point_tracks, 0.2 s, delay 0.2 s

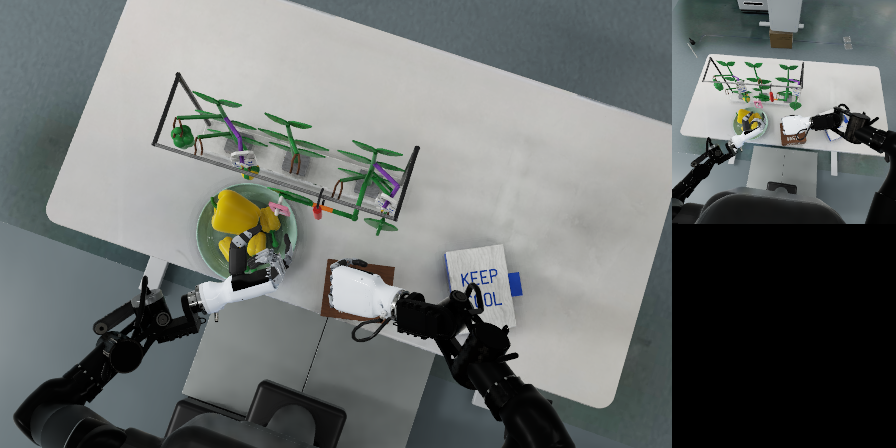R 43 122 1424, -1 12 99, -99 -11 0, 46, tips -27 111 188, -31 178 207, -38 125 157, -59 130 148, -79 136 140. L -115 17 1382, 32 -94 13, 95 32 1, 42, tips 9 110 197, 11 185 203, 23 127 151, 45 133 146, 66 138 140. Camera 1560, 0 -13 -99
0: (362.0, 288.3, 1.305)
1: (377.2, 292.5, 1.424)
2: (341.5, 288.6, 1.425)
3: (-0.027, 0.111, 0.188)
4: (-0.031, 0.178, 0.207)
5: (-0.038, 0.125, 0.157)
6: (-0.059, 0.130, 0.148)
7: (-0.079, 0.136, 0.140)
10: (248.9, 297.7, 1.366)
11: (287.9, 239.0, 1.382)
12: (254.7, 227.8, 1.382)
13: (0.009, 0.110, 0.197)
14: (0.011, 0.185, 0.203)
15: (0.023, 0.127, 0.151)
16: (0.045, 0.133, 0.146)
17: (0.066, 0.138, 0.140)

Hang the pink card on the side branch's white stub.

done
